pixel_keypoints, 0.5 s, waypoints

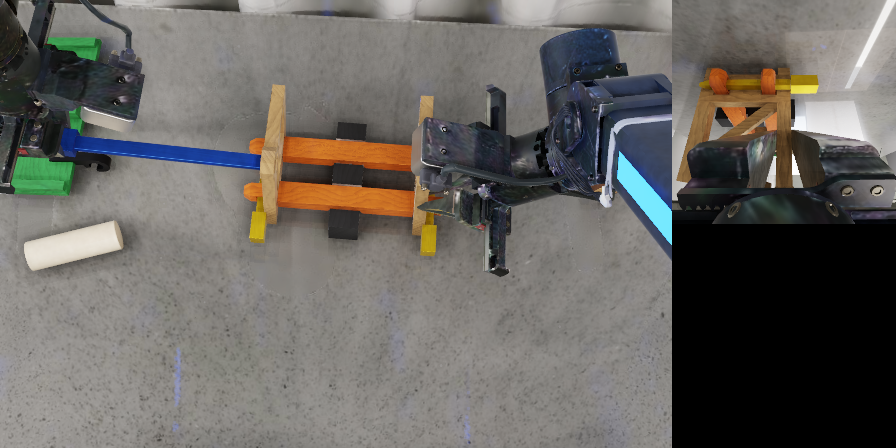R 88 -24 808, -68 21 70, -8 93 -35, 14. L -246 -77 757, 7 36 93, 10 -93 35, 22. Camera 834, 0 -35 -94

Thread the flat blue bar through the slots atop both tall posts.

R701414500594448497593477503 L181263499238356495234387505
